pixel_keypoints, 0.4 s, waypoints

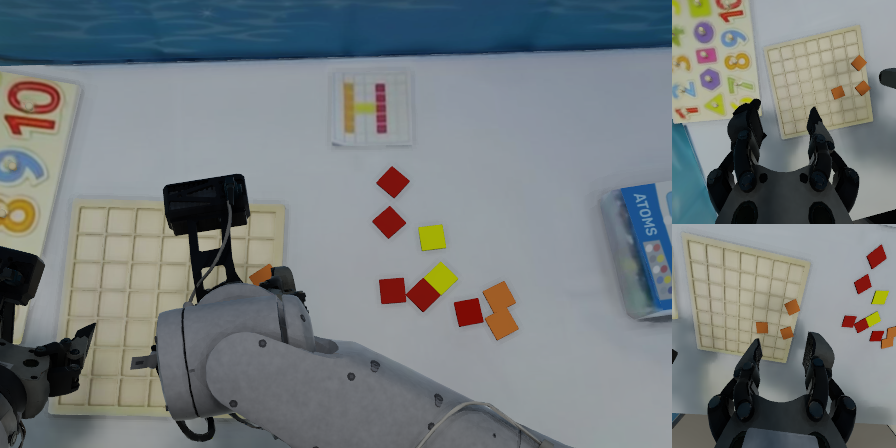R -82 72 951, -6 -8 99, 98 -17 5, 59. L -259 93 933, 14 -38 92, 98 21 -6, 59. Camera 1031, 0 -29 -96

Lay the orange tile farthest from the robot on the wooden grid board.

done
